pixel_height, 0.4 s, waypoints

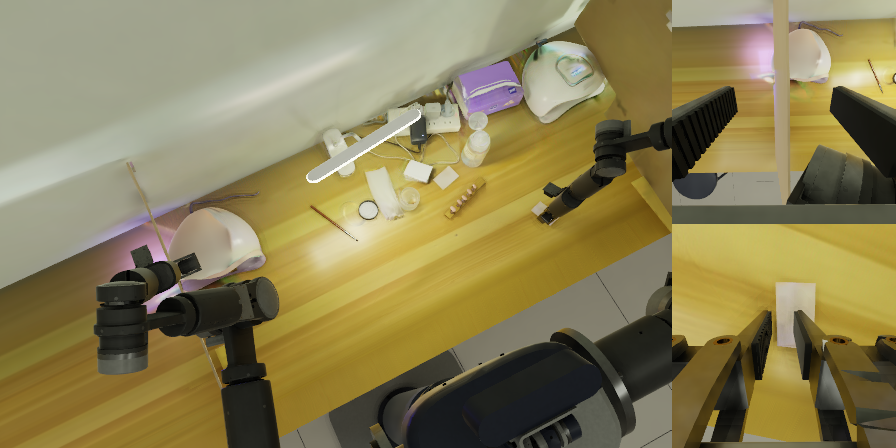R 518 1404 461, -4 100 4, 72 0 70, 20. L -306 1007 219, -15 95 26, 91 2 42, 75. Camera 1429, -1 95 30, 100 1 0

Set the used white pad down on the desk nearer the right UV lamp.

R553210068499500499518 L165276423500500500500
